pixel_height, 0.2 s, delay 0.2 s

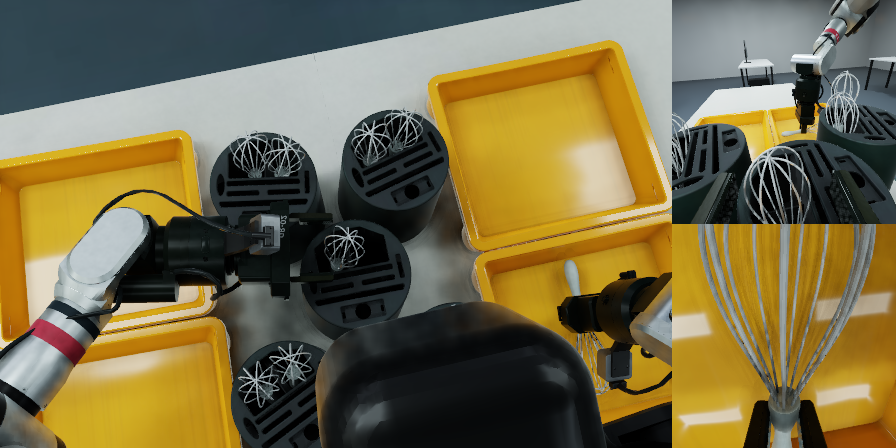R 387 1060 109, -12 99 10, -99 -11 -10, 14. L -11 841 168, 100 7 3, 3 1 -100, 62. Camera 1097, 0 97 23, 100 0 0

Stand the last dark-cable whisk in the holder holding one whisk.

R588310064500500500486 L320244282500500500501
